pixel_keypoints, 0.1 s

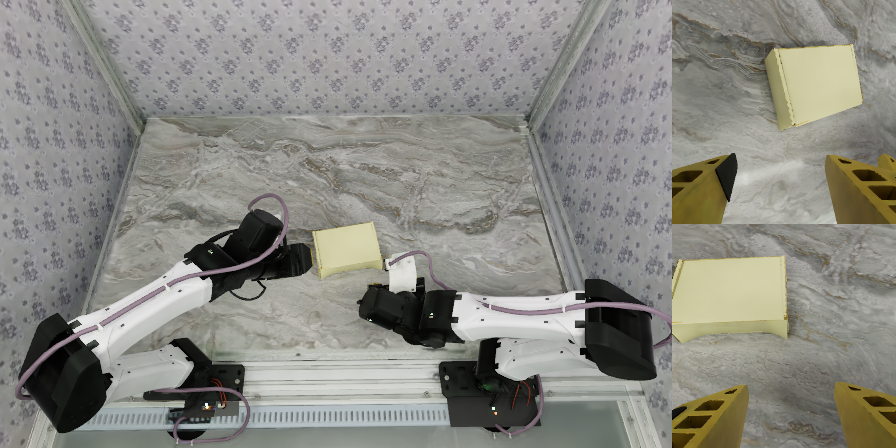R 121 132 924, -10 -27 96, 99 -13 7, 59. L -93 78 912, 43 4 90, 89 -17 -41, 59. Camera 942, 0 -52 -86

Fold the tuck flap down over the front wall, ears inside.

R570629499536594499575586499 L423559499473550498440558501
